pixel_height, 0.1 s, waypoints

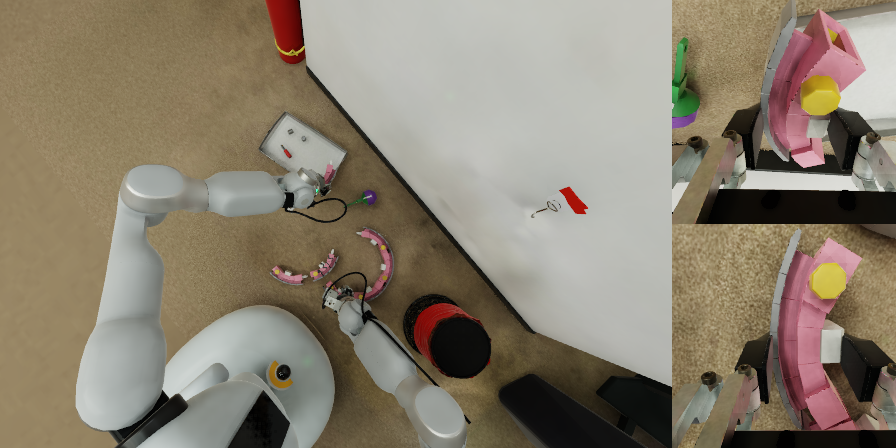R 13 1241 -186, -15 99 7, 46 1 89, 47. L -42 1151 226, 21 94 28, -75 -3 66, 47. Camera 1267, 0 100 6, 100 0 0

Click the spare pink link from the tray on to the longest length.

R346295026500484500474 L328193131498517502475
